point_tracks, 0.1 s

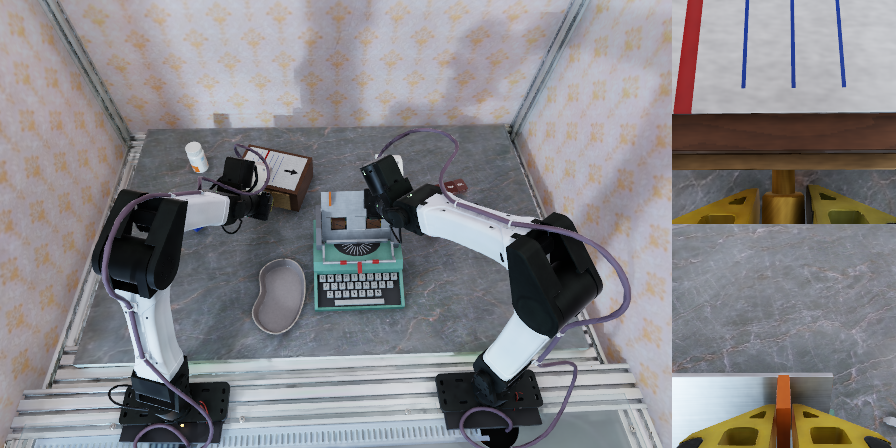R 106 -57 918, -4 -17 98, 100 -4 3, 5. L -190 -56 1026, 16 -9 98, 97 22 -13, 16. Camera 866, 1 -56 -83
0: (391.5, 205.7, 0.800)
1: (377.1, 199.1, 0.917)
2: (387.9, 198.7, 0.918)
10: (242.9, 203.7, 0.908)
11: (267.7, 203.3, 1.023)
12: (254.4, 200.2, 1.028)

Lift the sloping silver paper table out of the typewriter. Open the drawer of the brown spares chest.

0: (394.7, 196.3, 0.759)
1: (379.9, 190.2, 0.876)
2: (389.1, 190.0, 0.877)
10: (242.8, 203.7, 0.908)
11: (265.5, 202.8, 1.024)
12: (256.6, 200.7, 1.027)
